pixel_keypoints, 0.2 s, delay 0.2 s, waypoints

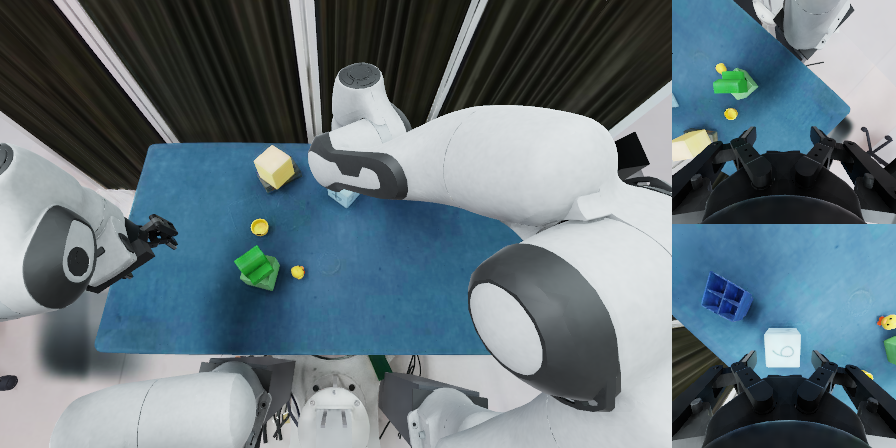R 32 -123 842, -2 37 93, -63 72 -30, 85. L -352 66 625, 0 37 93, -79 57 -23, 85. Camera 851, 0 -37 -93

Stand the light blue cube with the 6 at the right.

R513387517524407513499447515 L276521500291576500339529499
